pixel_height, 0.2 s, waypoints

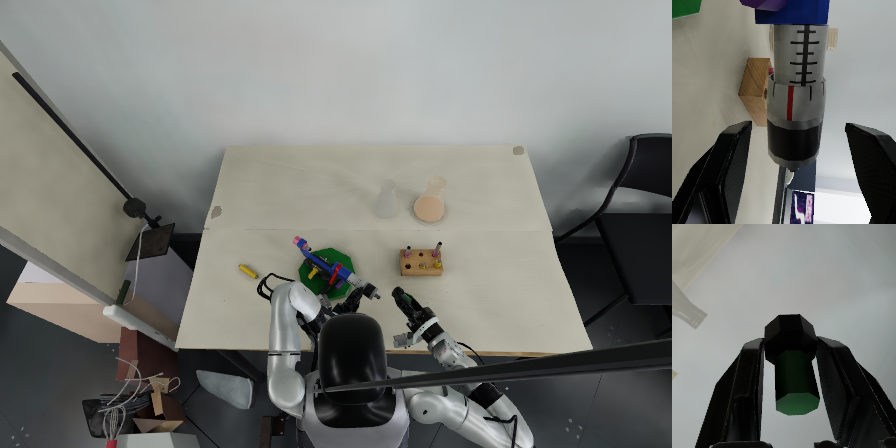R 136 859 327, -57 5 82, -57 -75 -34, 28. L 38 946 362, 57 13 81, 11 -99 9, 53. Camera 1053, -2 85 53, 100 3 0

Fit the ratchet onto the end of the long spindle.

R396304131499485526472 L359295108500501501502
